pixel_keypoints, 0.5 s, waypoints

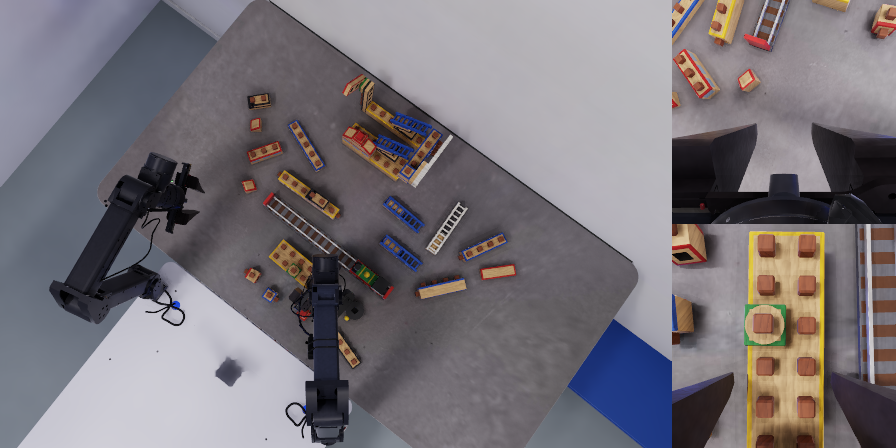R -71 145 1479, -26 -9 96, 63 -77 10, 81. L -346 -56 1363, 38 6 92, -28 96 5, 45. Camera 1526, -1 -13 -99

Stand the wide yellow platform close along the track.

R483591512467592512480566509 L332459500360487500367446500
